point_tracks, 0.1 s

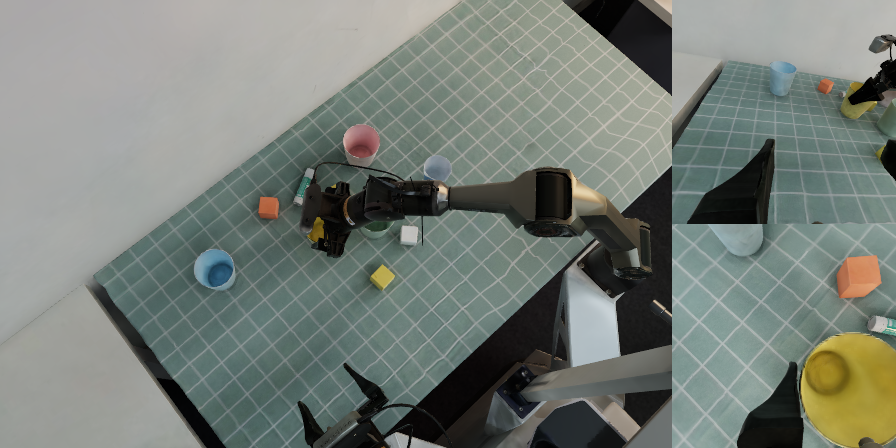R -29 4 1137, -47 20 86, 12 -95 29, 72. L -14 274 971, -54 -64 55, 77 -63 1, 92. Camera 1161, 0 -29 -96
0: (351.1, 212.7, 1.034)
1: (317.8, 249.0, 1.124)
2: (324.0, 203.8, 1.150)
10: (368.5, 450.7, 0.905)
11: (353.5, 367.5, 0.972)
12: (301.6, 410.5, 0.970)

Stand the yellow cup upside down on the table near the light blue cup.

0: (350.6, 205.0, 0.994)
1: (317.4, 232.7, 1.090)
2: (321.1, 206.6, 1.105)
10: (368.8, 444.9, 0.894)
11: (357.6, 361.1, 0.962)
12: (309.2, 403.5, 0.977)
